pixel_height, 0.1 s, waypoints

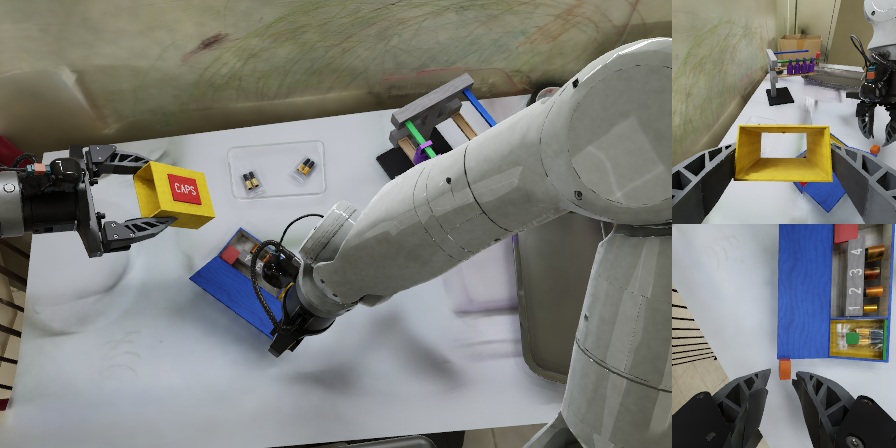R -46 766 116, -33 93 -18, 54 34 77, 27. L -219 646 279, 84 47 28, 32 0 -95, 71. Camera 864, 2 94 35, 100 -2 0

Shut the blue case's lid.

R291335098500500500501 L160195218500500500459
